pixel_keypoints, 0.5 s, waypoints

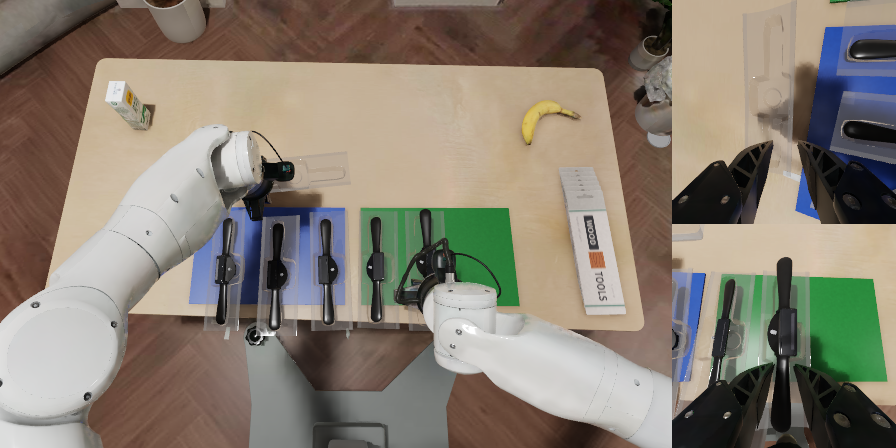R 174 118 783, 4 -6 100, 100 0 -4, 24. L -146 -76 847, 7 6 100, 12 99 -6, 28. Camera 854, -1 -29 -96

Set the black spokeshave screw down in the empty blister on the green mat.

R605625522587600518597599519 L414431533431462528429431528
